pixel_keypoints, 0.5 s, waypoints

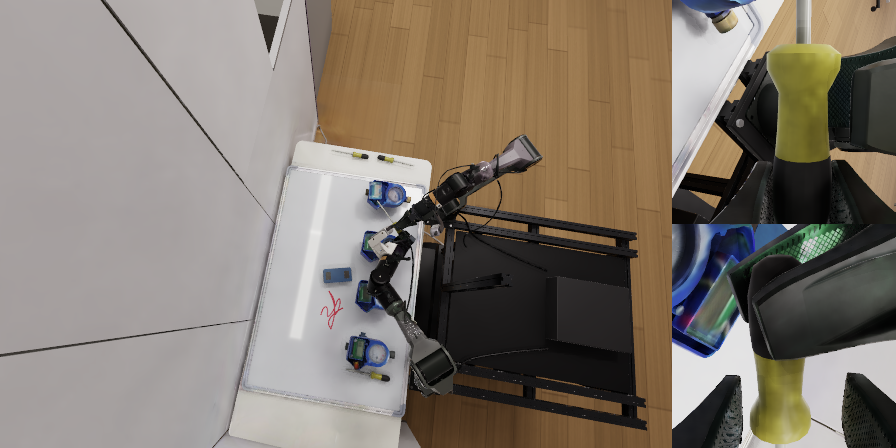R 216 5 1077, -71 56 43, -41 18 -90, 38. L 227 41 1085, 48 -58 66, 47 -47 -75, 21. Camera 1288, 0 -24 -97

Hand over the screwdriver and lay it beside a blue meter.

R591461487566486505556488504 L554562491566524503563529488
